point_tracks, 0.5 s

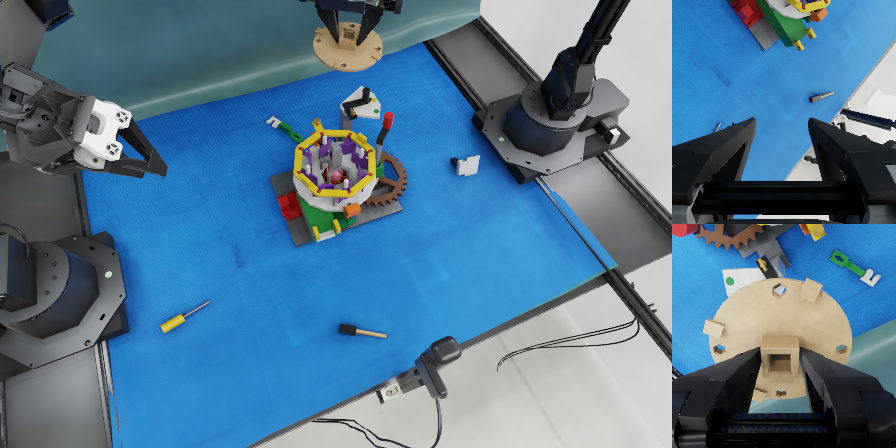R 20 -306 613, -3 46 89, -99 -16 4, 28. L -211 -63 420, 54 23 81, 83 2 -56, 40. Camera 646, 2 -46 -89
0: (354.2, -45.3, 0.506)
1: (363.1, 37.4, 0.612)
2: (334.0, 33.3, 0.614)
10: (12.0, 117.8, 0.323)
11: (160.9, 165.4, 0.403)
12: (131.7, 168.7, 0.436)

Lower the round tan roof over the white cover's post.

0: (340.5, -11.1, 0.464)
1: (344.1, 68.7, 0.572)
2: (331.0, 69.6, 0.570)
10: (12.2, 117.8, 0.323)
11: (161.2, 165.2, 0.402)
12: (131.7, 168.5, 0.437)
